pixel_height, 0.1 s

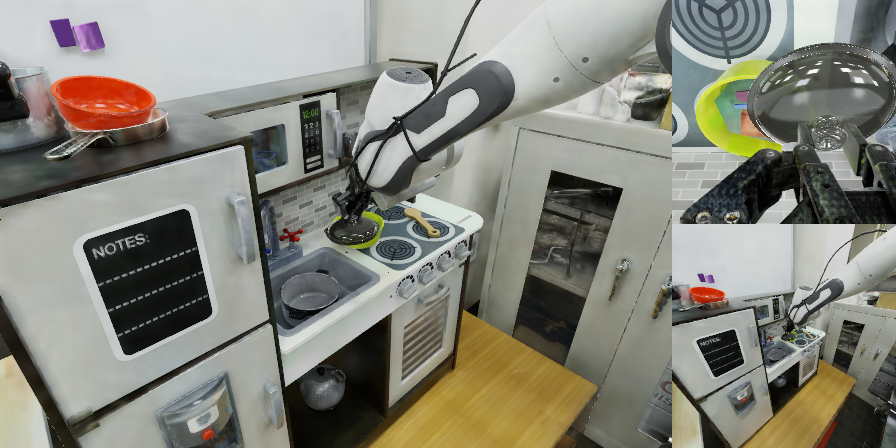R 17 420 795, -26 90 35, -77 2 -64, 28. Camera 518, -2 48 88, 100 4 0

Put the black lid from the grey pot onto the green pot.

R348207112502498505472
